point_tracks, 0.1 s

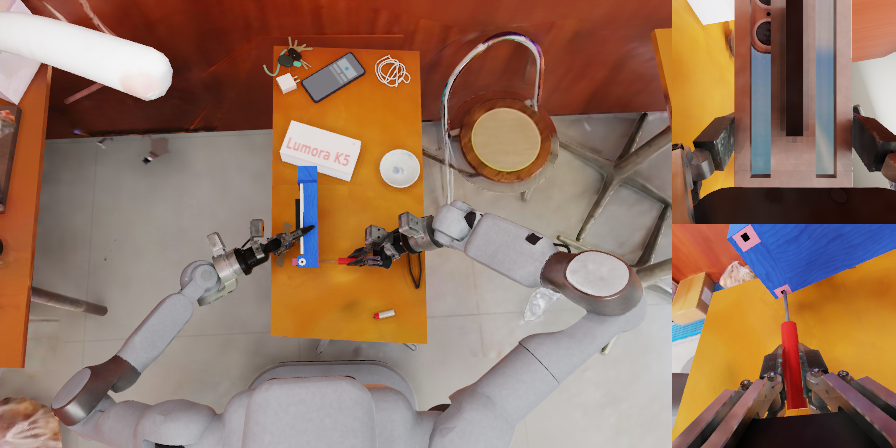R 35 90 1352, -74 30 60, -1 -90 44, 16. L -55 11 1325, 90 -43 4, 1 -8 -100, 81. Camera 1391, 0 -25 -97
0: (389.4, 247.3, 1.280)
1: (350.3, 267.7, 1.344)
2: (350.0, 254.3, 1.359)
10: (267.5, 249.9, 1.320)
11: (312.3, 226.9, 1.275)
12: (313.8, 229.9, 1.376)

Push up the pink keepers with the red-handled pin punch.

0: (387.7, 247.6, 1.279)
1: (348.5, 265.2, 1.346)
2: (348.3, 257.6, 1.355)
10: (267.5, 250.0, 1.321)
11: (312.5, 227.5, 1.295)
12: (313.5, 229.3, 1.356)
